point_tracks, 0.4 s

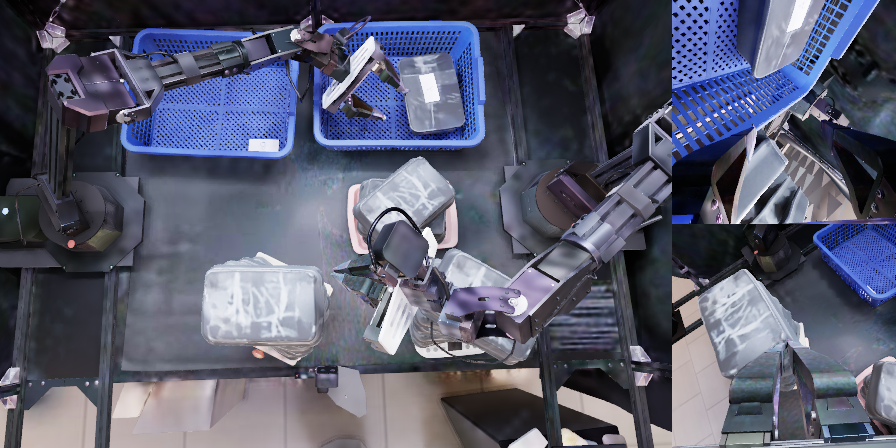R 5 65 597, -81 -15 57, 44 -80 41, 0. L 104 -229 879, 82 33 47, 57 -52 -63, 59. Camera 952, 1 -20 -98
0: (425.1, 296.7, 0.528)
1: (336.2, 280.9, 0.593)
2: (343.0, 267.7, 0.601)
10: (339.5, 72.9, 0.822)
11: (405.0, 88.5, 0.854)
12: (378.0, 117.2, 0.904)

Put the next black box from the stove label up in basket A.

0: (406.7, 342.1, 0.523)
1: (317.2, 327.1, 0.585)
2: (322.9, 312.4, 0.592)
10: (315.6, 87.2, 0.771)
11: (379.8, 121.8, 0.809)
12: (348.7, 155.1, 0.807)
